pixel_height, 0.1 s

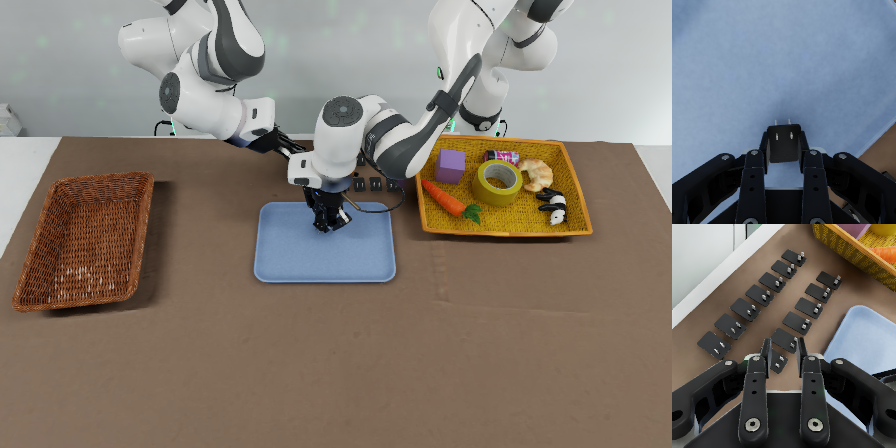R -59 743 736, 64 71 30, 55 -15 -82, 28. L -9 842 606, -10 99 3, -68 -9 73, 29. Camera 868, 2 81 58, 100 -2 0

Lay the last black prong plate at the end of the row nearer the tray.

R303148144522515488499 L324215058502494507471
